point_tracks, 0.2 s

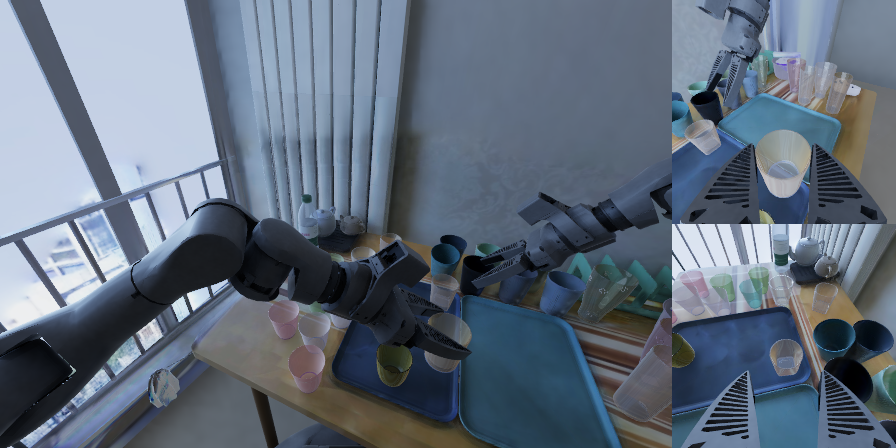R 352 113 648, -51 51 70, 57 -41 71, 89. L 191 183 464, 81 43 41, 17 49 -85, 74. Base. Camera 580, 0 -87 -50
0: (534.5, 248.9, 0.564)
1: (479.0, 284.1, 0.609)
2: (487.4, 259.9, 0.686)
10: (397.5, 310.1, 0.415)
11: (463.4, 355.9, 0.424)
12: (434.5, 310.1, 0.504)
base: (0.000, 0.000, 0.000)

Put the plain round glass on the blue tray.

0: (534.6, 249.0, 0.564)
1: (479.1, 284.2, 0.608)
2: (487.5, 259.8, 0.686)
10: (398.2, 318.5, 0.422)
11: (462.5, 362.4, 0.432)
12: (435.5, 317.6, 0.509)
